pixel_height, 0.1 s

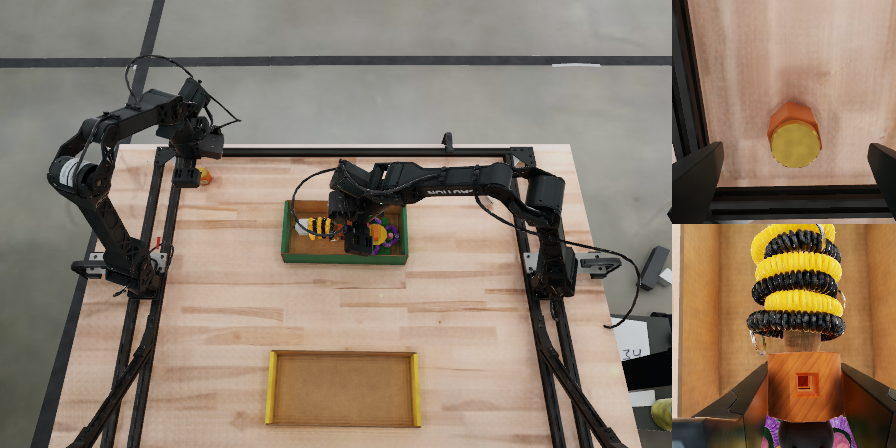R 10 971 431, -42 91 2, 3 0 100, 36. L -357 983 600, 1 100 0, -2 0 -100, 79. Camera 1047, -1 91 41, 100 1 0

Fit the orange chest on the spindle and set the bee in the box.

R346231043500501500464 L200167064500500500501
